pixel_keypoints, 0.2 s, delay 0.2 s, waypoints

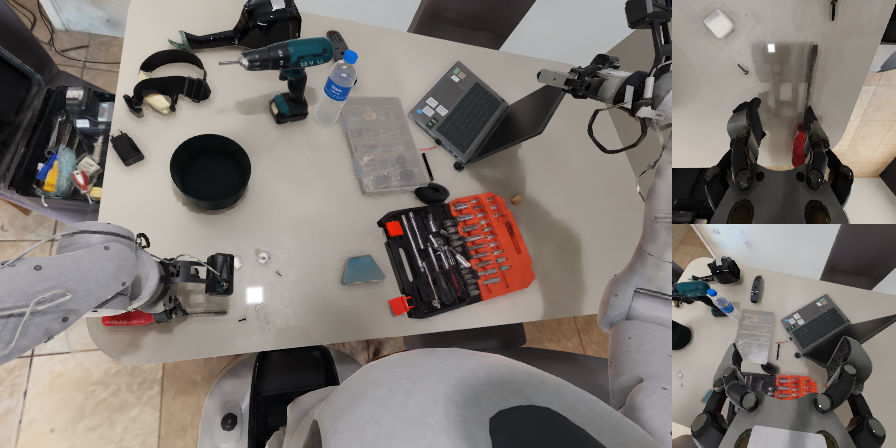R 398 -270 574, -42 -58 69, 90 -24 35, 121. L -288 134 611, -2 32 95, 9 94 -32, 54. Camera 705, 27 -32 -91

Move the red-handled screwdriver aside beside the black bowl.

L281598399323646417326576422
